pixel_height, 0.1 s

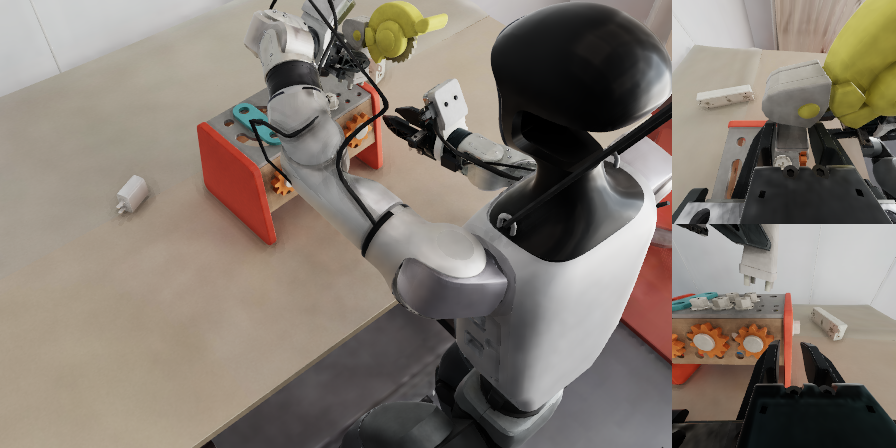R 90 647 727, -70 14 70, 70 0 71, 23. L 27 556 751, 62 56 56, 68 -1 -74, 33. Camera 780, 0 78 62, 100 0 0

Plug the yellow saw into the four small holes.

R393116133500500501499 L355053231501501500485
